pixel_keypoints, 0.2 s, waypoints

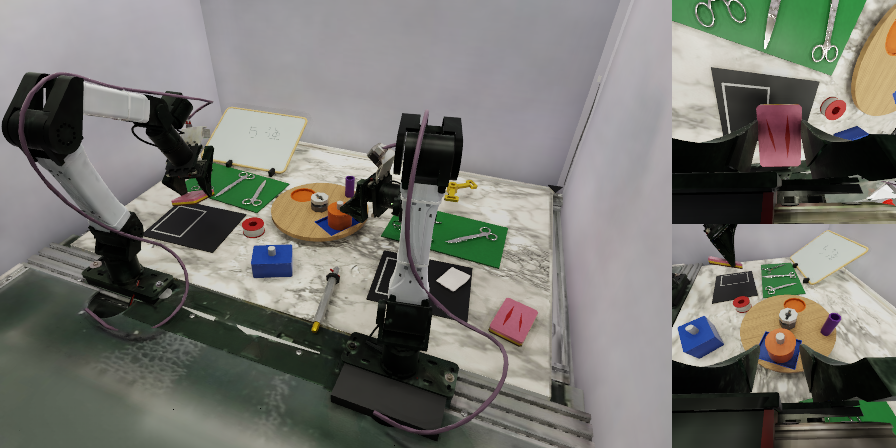R 41 -57 1035, -81 -23 53, 57 -48 67, 66. L -355 -85 1094, 24 52 82, 97 -5 -25, 66. Camera 673, 0 -80 -59

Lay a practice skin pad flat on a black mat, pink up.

R561481500508475503526454498 L322437519357461536342456527
